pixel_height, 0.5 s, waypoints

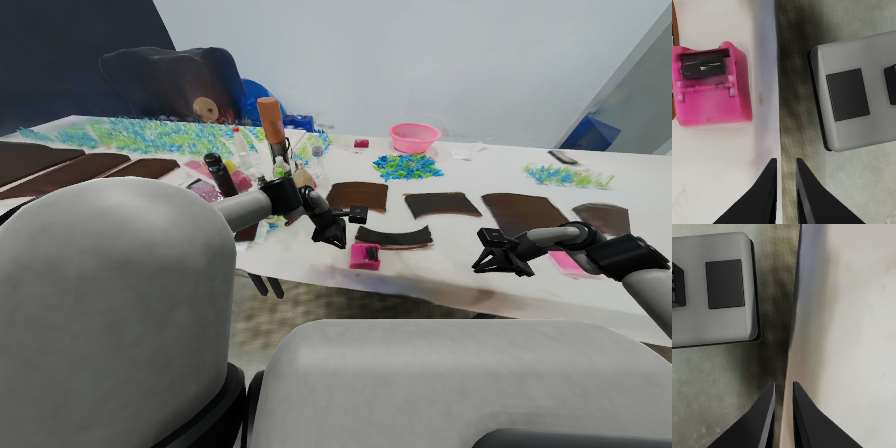R 371 457 278, -50 87 4, 9 0 100, 10. L 14 436 344, 45 89 -9, -19 0 -98, 10. Base. Camera 632, -1 72 70, 100 1 0

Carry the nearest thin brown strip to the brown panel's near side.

R478268175500501500501 L342245196501498500501 B524494506
